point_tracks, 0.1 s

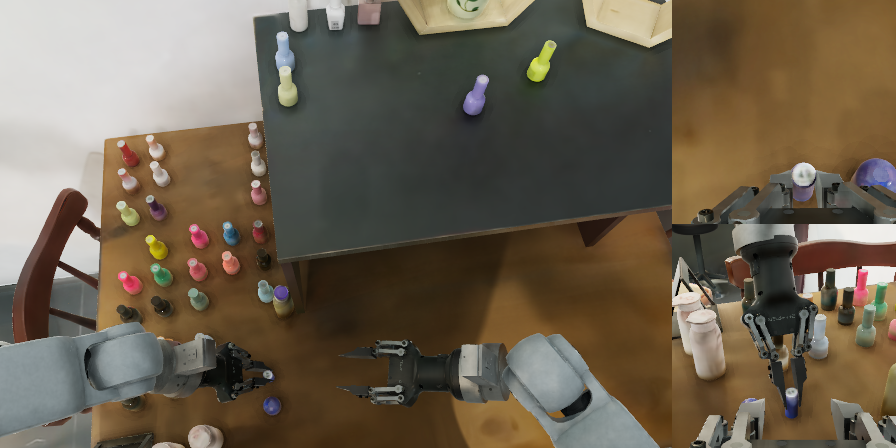R 13 227 824, -88 11 47, 12 -90 43, 44. L -118 267 944, 57 27 78, 14 90 -42, 16. Camera 995, 0 -42 -91
0: (418.0, 373.1, 0.767)
1: (341.8, 393.0, 0.810)
2: (346.4, 350.6, 0.837)
10: (218.9, 371.3, 0.851)
11: (270.0, 385.8, 0.936)
12: (268.2, 365.1, 0.951)

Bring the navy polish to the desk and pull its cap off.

0: (431.5, 365.6, 0.751)
1: (352.9, 385.8, 0.794)
2: (357.8, 341.8, 0.822)
10: (218.7, 371.1, 0.853)
11: (269.1, 380.9, 0.942)
12: (268.1, 369.4, 0.950)
